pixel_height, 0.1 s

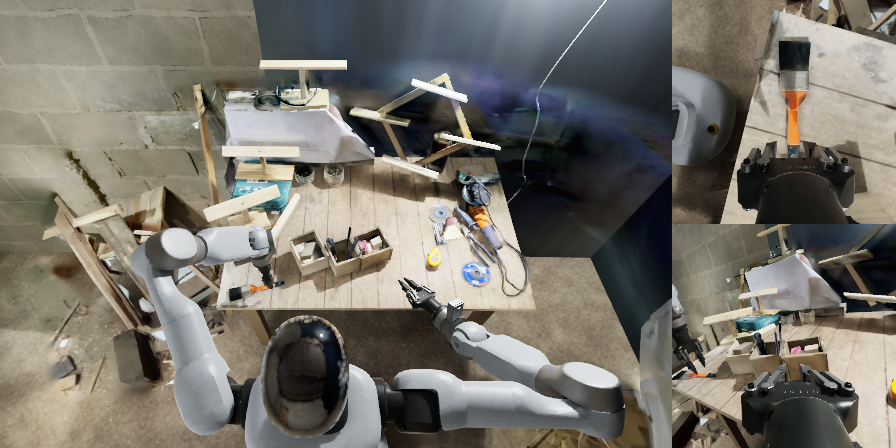R 224 1179 573, -52 32 79, 85 21 48, 21. L -255 1324 635, 0 100 0, -27 0 96, 41. Camera 1369, 0 83 56, 100 0 0

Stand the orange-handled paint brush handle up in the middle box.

R403281190500500500501 L270282044500500500501
